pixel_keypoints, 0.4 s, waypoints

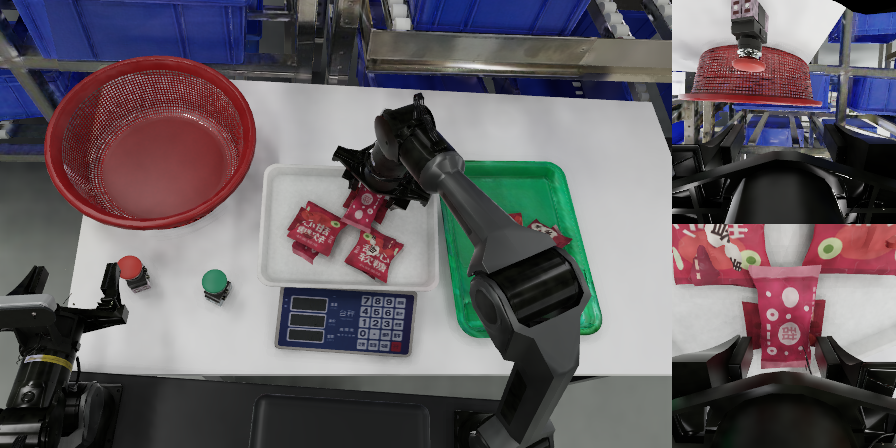R 63 -53 843, -11 30 95, -89 -46 4, 56. L -368 72 707, -8 -75 65, -100 4 -7, 86. Camera 857, 10 -40 -91

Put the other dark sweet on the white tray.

R593405470594457479548436471 L217692500
